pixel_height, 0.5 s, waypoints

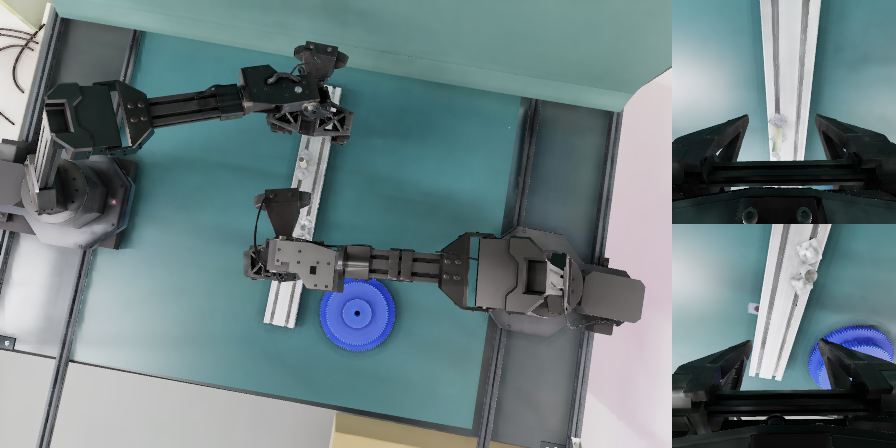R -88 1015 34, 0 100 -1, 100 0 6, 73. L -54 1025 289, -2 100 -1, 98 2 -18, 73. Camera 1115, 0 99 11, 100 0 0

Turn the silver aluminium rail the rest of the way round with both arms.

R290264063500529500501 L316135058501501498501
